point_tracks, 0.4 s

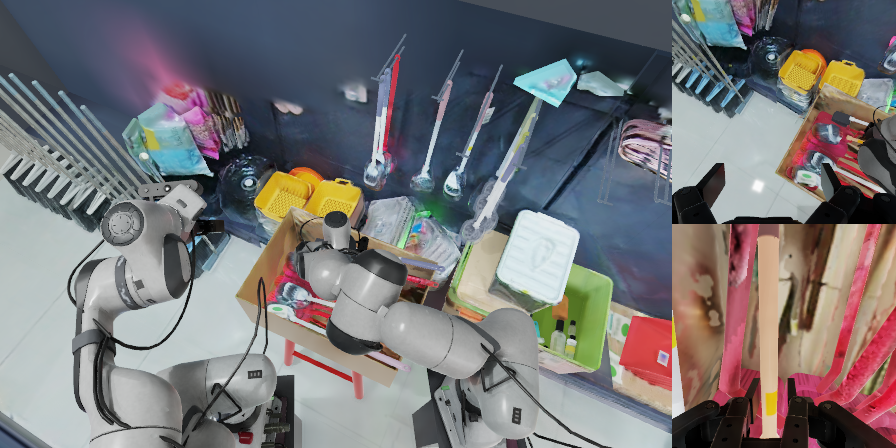R 18 162 1492, 5 51 86, -23 84 -49, 28. L -329 14 981, 1 4 100, 100 -10 -1, 88. Camera 1988, -2 -51 -86
0: (339.3, 253.6, 1.389)
1: (342.3, 262.5, 1.503)
2: (339.3, 274.2, 1.480)
10: (179.4, 228.6, 0.861)
11: (221.3, 227.8, 0.981)
12: (176.7, 232.0, 0.981)

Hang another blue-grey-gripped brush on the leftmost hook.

0: (339.2, 252.8, 1.391)
1: (342.2, 261.8, 1.506)
2: (339.3, 273.5, 1.483)
10: (179.4, 228.6, 0.861)
11: (221.4, 227.8, 0.981)
12: (176.6, 232.0, 0.981)
